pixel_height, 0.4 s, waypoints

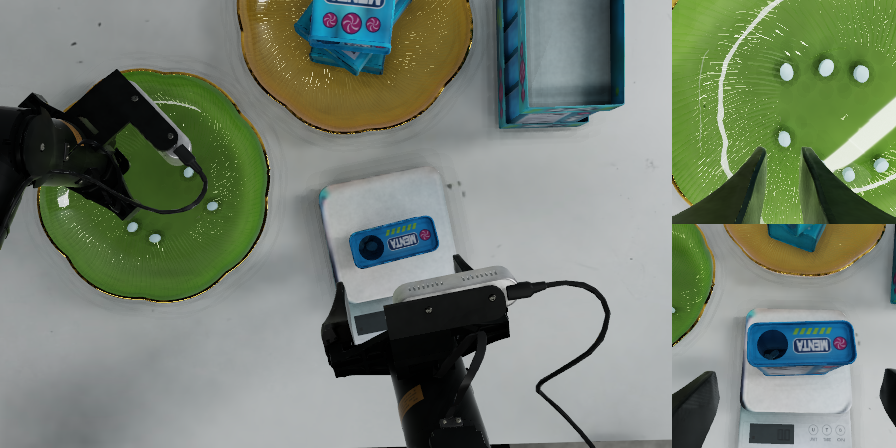R 44 649 -51, -14 79 60, 97 0 23, 99. L -251 747 67, 3 100 2, 68 0 -73, 19. Camera 805, -2 100 0, 100 2 0

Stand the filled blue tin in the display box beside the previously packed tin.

R405282156501500498501 L111165047498500500501
